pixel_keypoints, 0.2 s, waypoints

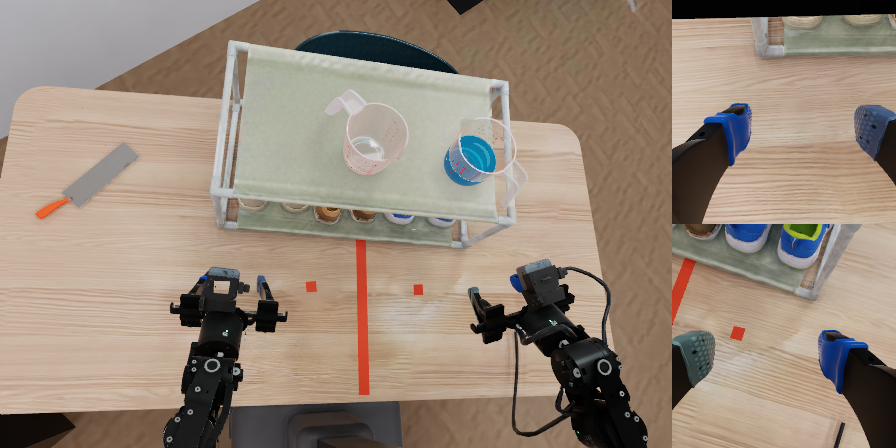R 252 101 739, -31 -40 86, 95 -23 23, 70. L -159 89 741, -6 -58 81, 98 11 14, 70. Camera 864, 17 -27 -95

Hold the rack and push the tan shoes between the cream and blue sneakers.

R712663499633605498685582499 L388673498428589499368581498
